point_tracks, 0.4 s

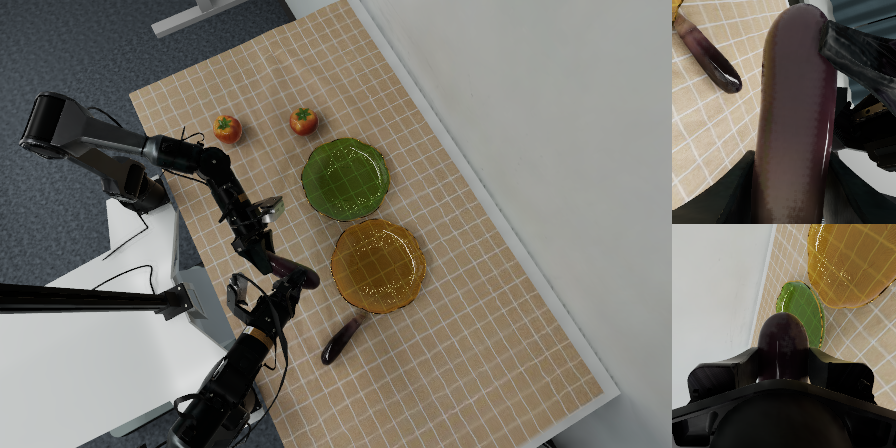R -76 110 687, 43 -62 66, -24 62 74, 43. L -136 82 697, 43 88 20, -10 27 -96, 32. Camera 942, 0 -23 -97
0: (263.4, 328.3, 0.609)
1: (300.4, 270.7, 0.664)
2: (295.5, 286.8, 0.711)
10: (239.6, 211.6, 0.672)
11: (264.6, 269.6, 0.672)
12: (271.9, 259.8, 0.722)

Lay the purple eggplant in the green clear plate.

0: (263.3, 328.2, 0.609)
1: (301.7, 266.3, 0.653)
2: (294.1, 290.7, 0.724)
10: (239.2, 212.0, 0.672)
11: (263.9, 269.6, 0.674)
12: (270.5, 261.3, 0.717)
